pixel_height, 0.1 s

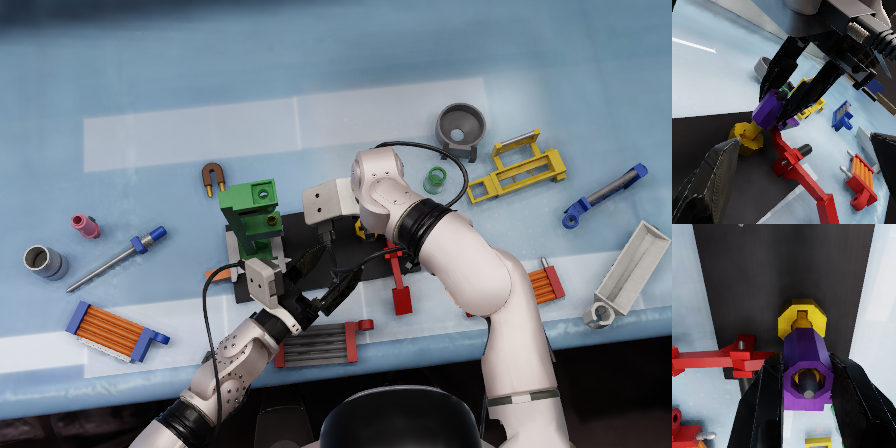R 47 879 262, -1 100 -1, -17 1 99, 24. L 2 855 194, 70 8 71, 57 -65 -50, 79. Camera 952, 0 96 28, 100 0 0

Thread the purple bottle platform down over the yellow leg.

R370220063500499500476 L337262097500500500501
